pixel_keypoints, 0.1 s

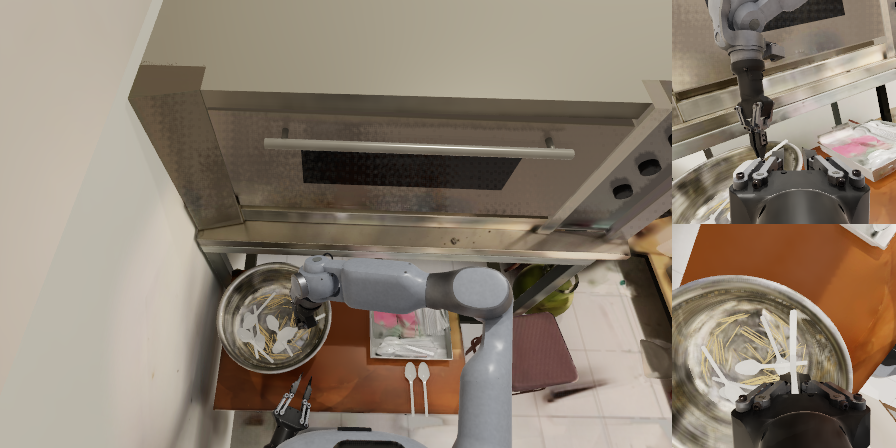R -105 291 1181, -22 58 78, 47 77 -44, 9. L -77 393 1070, 33 -76 56, 90 43 6, 24. Camera 1316, 2 -50 -87

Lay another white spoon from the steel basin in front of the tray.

R474627498465647498467656501 L452801500479735500461723500
